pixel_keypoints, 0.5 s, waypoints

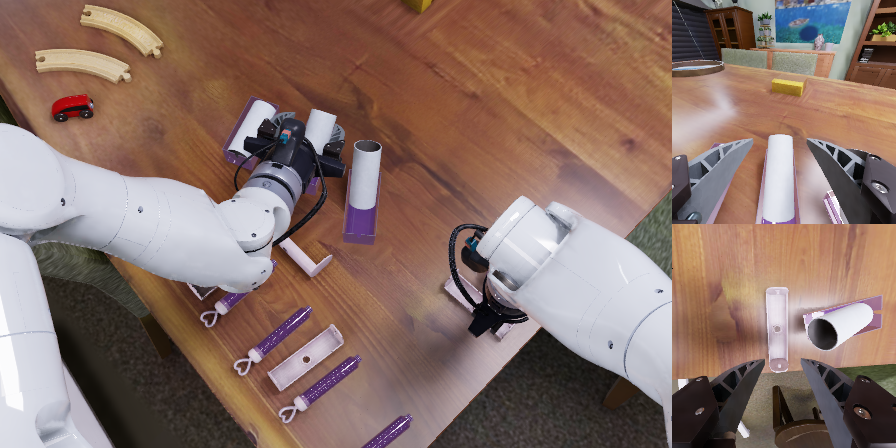R 235 114 1013, 9 30 95, 70 -70 15, 41. L -35 -152 1089, 29 -63 72, 95 29 -13, 63. Camera 1055, 0 -40 -92

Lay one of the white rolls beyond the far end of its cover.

R667612555645656550668616548 L456427555501370552460353549
